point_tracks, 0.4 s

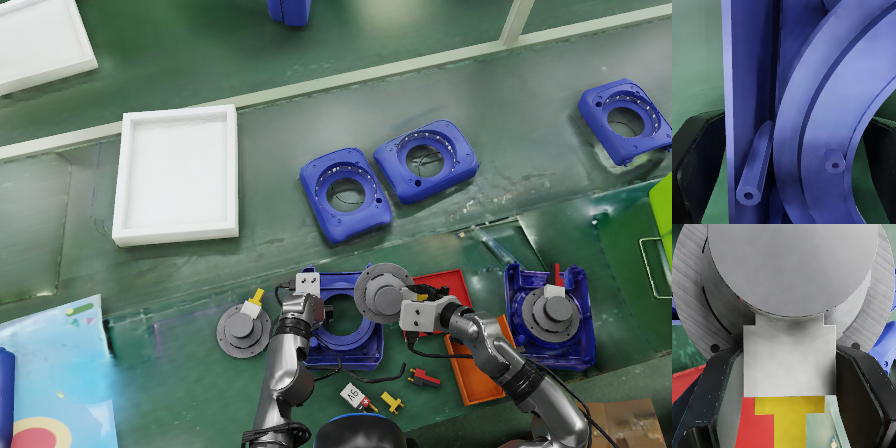R 139 141 1008, -56 -17 81, 10 -99 -14, 38. L -55 208 1171, -1 26 97, 100 -3 2, 63. Camera 1167, 0 -42 -91
0: (457.1, 318.6, 0.911)
1: (407.9, 313.5, 1.012)
2: (411.5, 283.8, 1.004)
10: (308.7, 313.6, 1.055)
11: (329.7, 318.2, 1.172)
12: (291.9, 319.4, 1.170)

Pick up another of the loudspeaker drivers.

0: (456.9, 318.8, 0.911)
1: (408.9, 303.9, 1.010)
2: (410.2, 293.7, 1.007)
10: (311.5, 311.6, 1.051)
11: (333.1, 315.9, 1.168)
12: (293.6, 316.3, 1.166)
